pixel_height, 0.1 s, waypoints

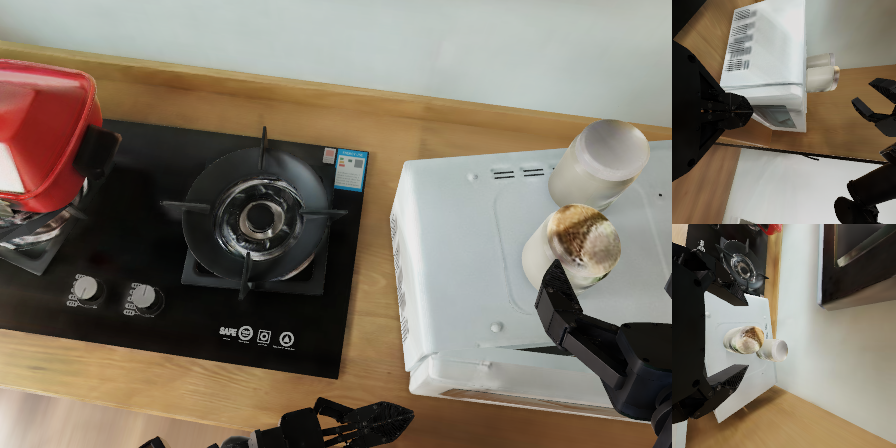R 255 505 159, 5 60 80, 100 1 -7, 103. L 87 775 34, 95 17 25, 25 0 -97, 0. Camera 890, 0 93 37, 100 0 0

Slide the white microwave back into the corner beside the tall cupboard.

L426419116499499500500
